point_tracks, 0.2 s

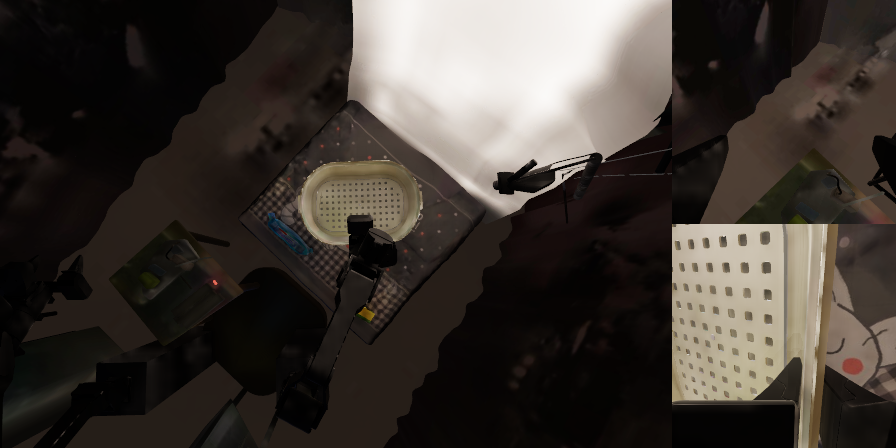R 65 39 1029, 5 -41 91, 6 91 40, 3. L -599 79 845, 0 -68 74, 100 0 -1, 86. Camera 1119, 0 -12 -99
0: (360.8, 261.2, 0.919)
1: (360.6, 234.8, 1.024)
2: (360.8, 242.5, 1.033)
10: (25.7, 306.8, 0.757)
11: (82.7, 260.4, 0.845)
12: (33.7, 260.5, 0.846)

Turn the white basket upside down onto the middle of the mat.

0: (346.6, 260.0, 0.890)
1: (346.1, 229.1, 0.989)
2: (348.5, 235.6, 0.998)
10: (25.6, 306.8, 0.757)
11: (82.6, 260.4, 0.845)
12: (33.7, 260.5, 0.846)
